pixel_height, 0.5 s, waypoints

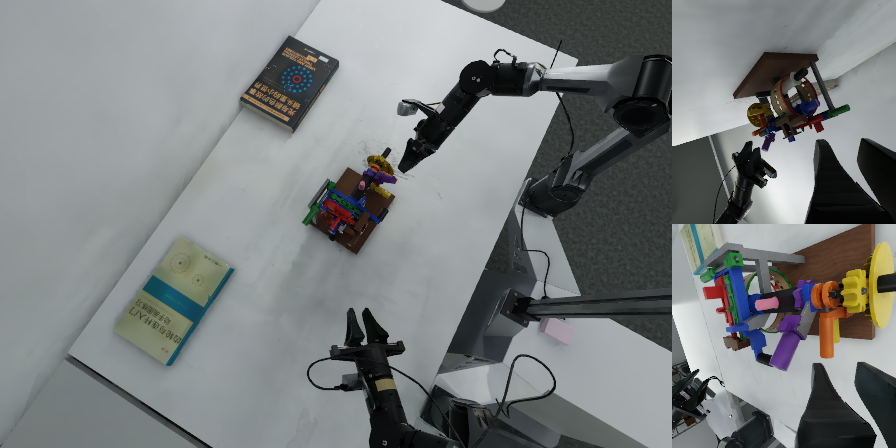R 159 720 330, -50 71 -49, 50 70 51, 27. L 44 699 -3, -21 47 86, -93 -36 -3, 27. Camera 876, 0 97 26, 100 0 0

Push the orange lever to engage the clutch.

R404169149499500500499 L359316177500500500499
